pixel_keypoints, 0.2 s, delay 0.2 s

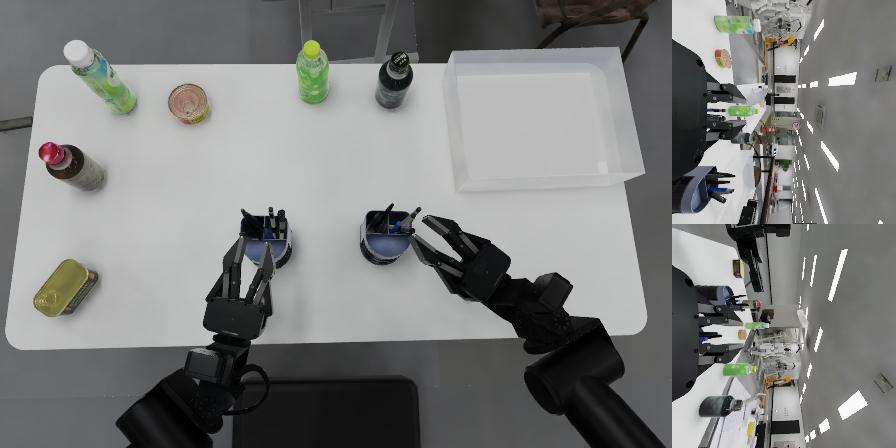R 132 13 651, -80 -61 -1, 59 -78 20, 28. L -119 36 639, 22 -97 10, 98 22 -2, 29. Camera 847, 3 -22 -98

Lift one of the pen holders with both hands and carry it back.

R654597475579535499601498506 L404660474449546509414532516
